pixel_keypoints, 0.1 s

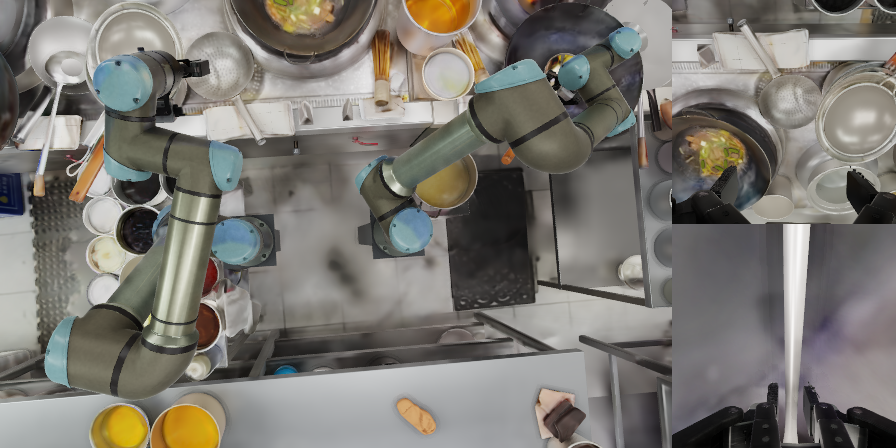R 675 -399 1349, -14 16 98, -76 -65 0, 23. L -335 -337 899, -7 -43 90, -100 5 -5, 87. Camera 1470, 4 -4 -100

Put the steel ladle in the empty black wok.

R740281485721319486707300486
